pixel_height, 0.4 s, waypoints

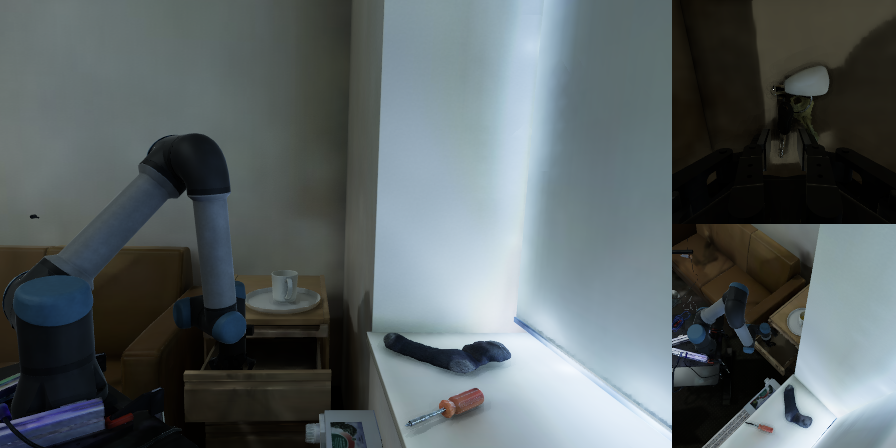R -284 622 1139, 0 100 -1, 100 0 -2, 25. Camera 670, 0 13 99, 100 -2 0

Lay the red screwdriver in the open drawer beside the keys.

R233375084500500500501
